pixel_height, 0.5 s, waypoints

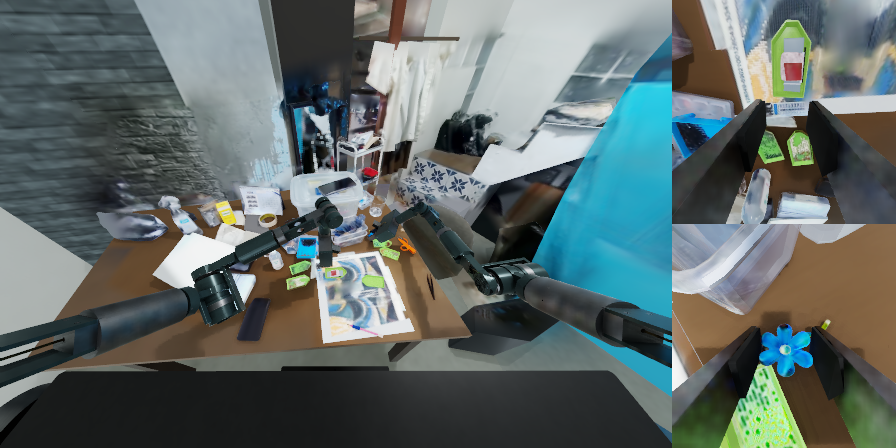R 183 701 628, -52 82 23, 42 1 91, 40. L -36 626 426, 0 100 0, 8 0 -100, 33. Base. Camera 721, 0 70 71, 100 0 0

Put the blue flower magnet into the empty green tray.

R373231057500501500486 L295248149499536500499 B500500501
